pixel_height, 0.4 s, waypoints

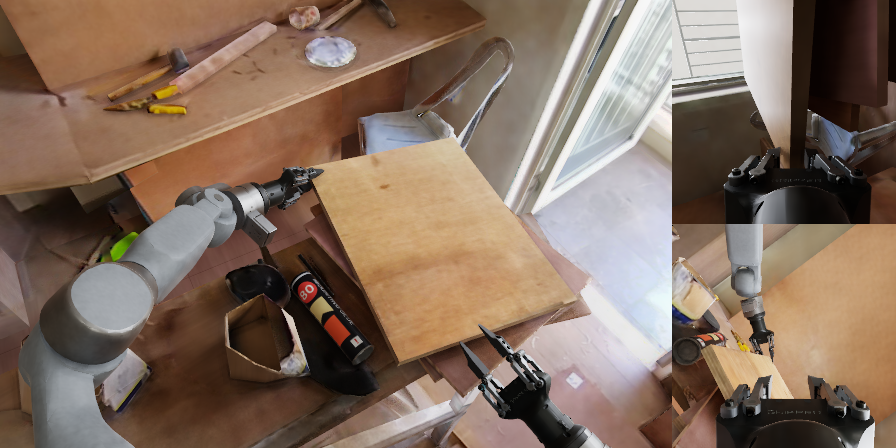R 211 715 315, -58 -6 81, 52 -79 31, 41. L -38 793 722, 63 38 68, -38 91 -15, 27. Camera 869, 0 80 60, 100 0 0

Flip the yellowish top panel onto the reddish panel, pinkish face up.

R462344148511495490499 L320165108504500489488
